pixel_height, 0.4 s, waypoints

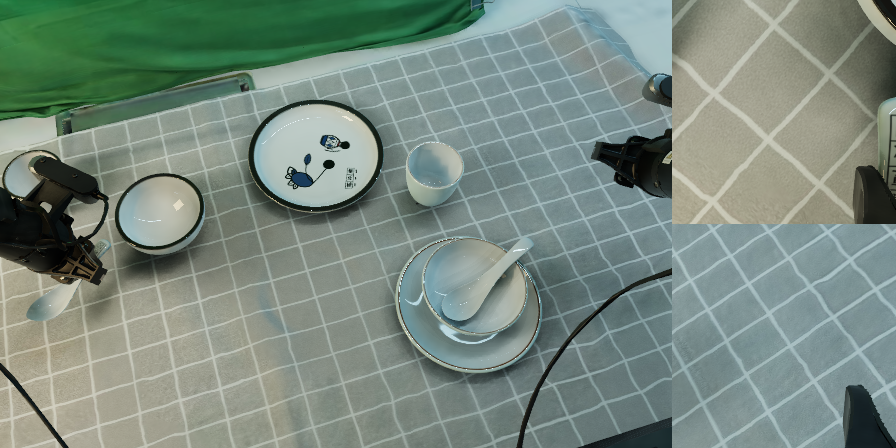R 353 632 430, 7 79 61, 96 11 -25, 27. L -306 714 339, 17 97 19, 86 -5 -50, 17. Camera 766, 0 88 48, 100 0 0

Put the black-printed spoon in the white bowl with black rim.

R637164134500500500499 L150177127543527466483
